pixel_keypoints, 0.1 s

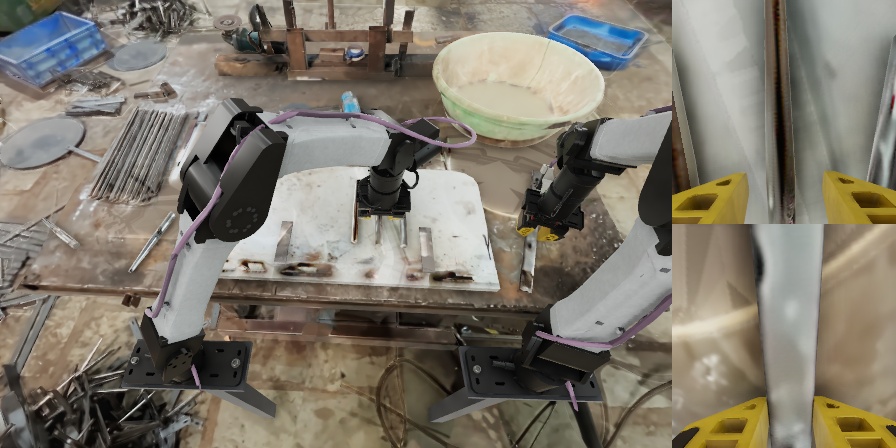R 412 19 695, 3 57 82, 92 30 -25, 22. L 94 -20 706, 6 42 91, 100 3 -8, 37. Camera 607, -3 -57 -82

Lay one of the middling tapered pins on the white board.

R726458500691511496700516504 L543418429561464441524466447
